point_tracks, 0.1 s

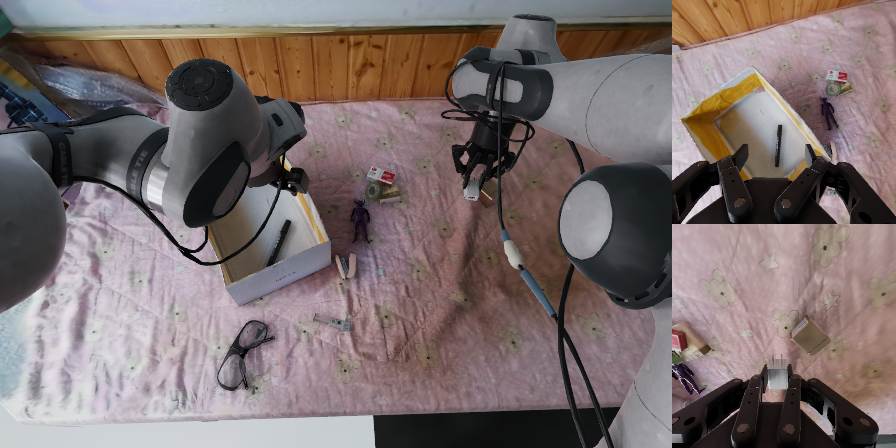R 312 -91 908, -5 72 69, 98 15 -9, 30. L -117 -69 748, 7 21 98, 97 21 -11, 84. Camera 845, 0 -48 -88
0: (489.6, 138.1, 0.825)
1: (461.8, 182.3, 0.910)
2: (484.1, 185.5, 0.906)
10: (257.1, 164.5, 0.631)
11: (300.2, 192.6, 0.742)
12: (247.6, 181.8, 0.754)

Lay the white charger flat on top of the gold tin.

0: (503.5, 131.8, 0.829)
1: (481.0, 177.4, 0.913)
2: (490.1, 178.7, 0.911)
10: (274.7, 159.5, 0.654)
11: (314.3, 189.2, 0.764)
12: (262.9, 178.2, 0.776)
